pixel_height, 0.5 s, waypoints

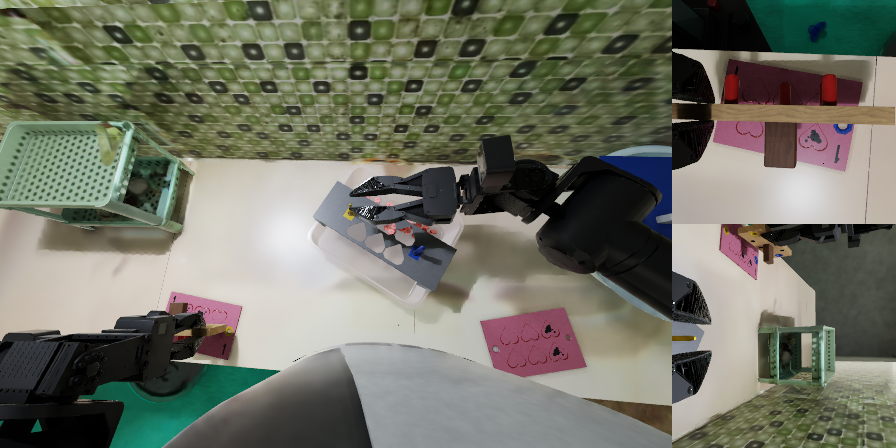R 8 430 156, -97 25 5, 5 0 100, 23. L -295 504 -74, -1 100 0, 2 0 100, 14. Camera 607, -6 96 26, 100 6 0

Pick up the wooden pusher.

R356202177500500500501 L199307110532517514486
